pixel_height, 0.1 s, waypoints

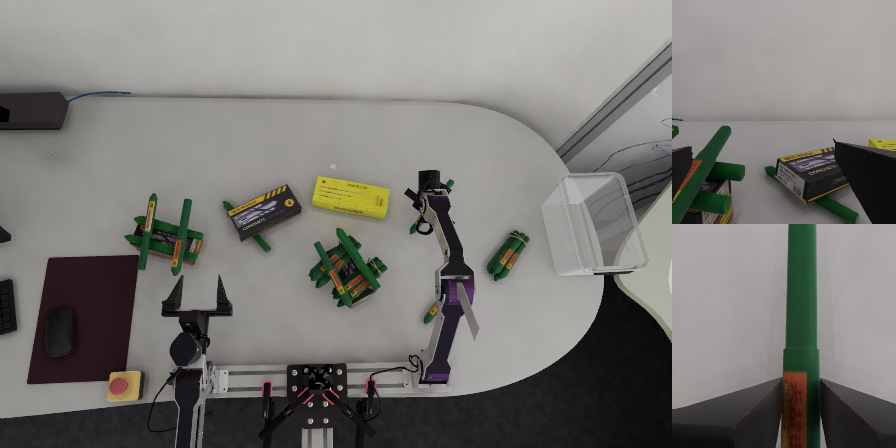R 350 1253 498, 26 91 32, 78 0 -63, 21. L -281 1106 240, -1 3 100, 100 -1 1, 88. Camera 1301, 5 94 33, 100 -5 0

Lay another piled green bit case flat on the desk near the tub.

R429211035500500500479
